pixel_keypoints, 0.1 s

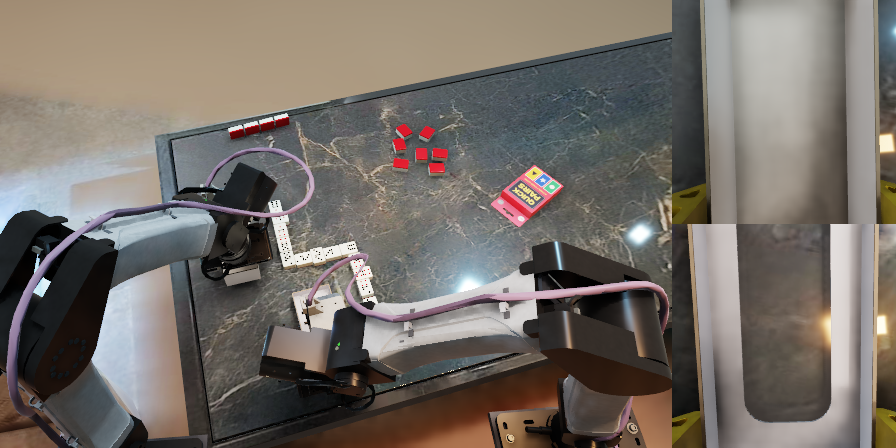R -5 213 778, -10 25 96, 96 -22 16, 62. L -167 47 876, -11 16 98, 97 -21 14, 58. Camera 792, 0 -54 -84

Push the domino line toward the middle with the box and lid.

R502717505471722507520702503 L390532495419536495376550496
